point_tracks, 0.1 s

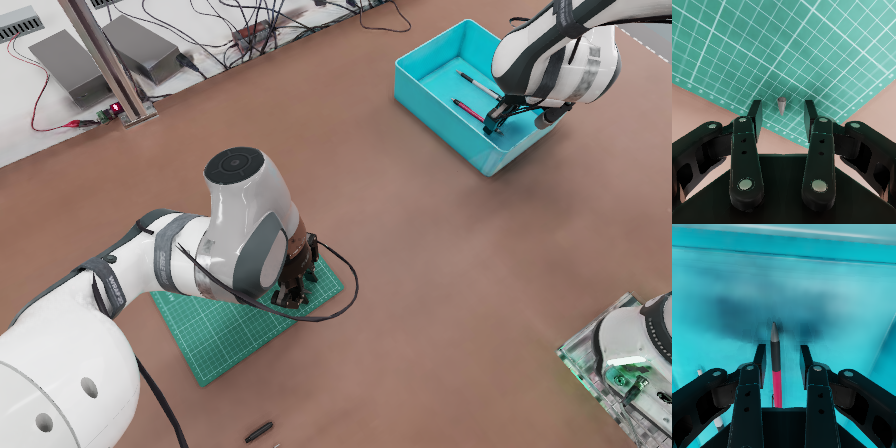R 350 -221 958, -12 36 92, -73 59 -33, 32. L -52 117 781, 19 53 83, 33 -83 45, 39. Camera 764, 0 -47 -88
0: (521.4, 89.5, 0.847)
1: (500.4, 118.5, 0.967)
2: (486.0, 130.7, 0.949)
10: (288.8, 258.0, 0.682)
11: (313.2, 274.0, 0.795)
12: (301.3, 303.3, 0.768)

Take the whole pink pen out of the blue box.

0: (519.5, 90.5, 0.855)
1: (499.2, 118.8, 0.975)
2: (484.7, 131.1, 0.958)
10: (288.5, 259.0, 0.685)
11: (313.1, 274.6, 0.798)
12: (301.4, 303.9, 0.771)
